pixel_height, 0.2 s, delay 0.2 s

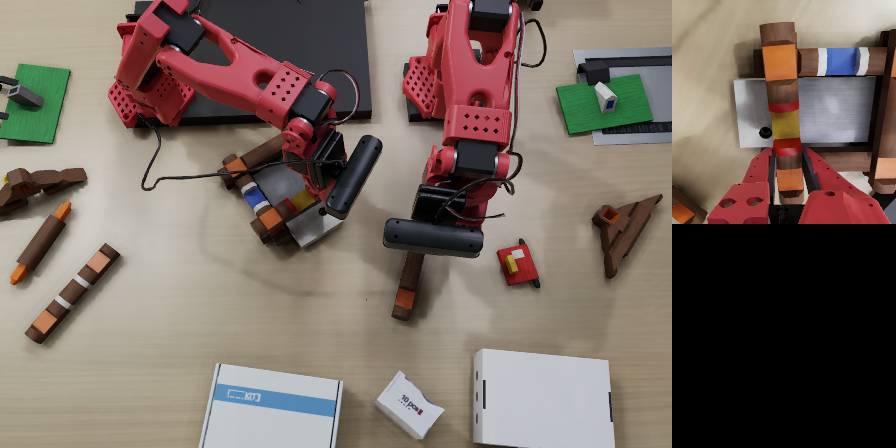R -23 599 275, -2 100 -1, -54 0 84, 20. L 118 578 215, 0 100 0, -96 0 27, 29. Camera 641, -1 93 36, 100 1 0

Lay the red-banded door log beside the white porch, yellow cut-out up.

R319189039500500501487 L447230063500500500499
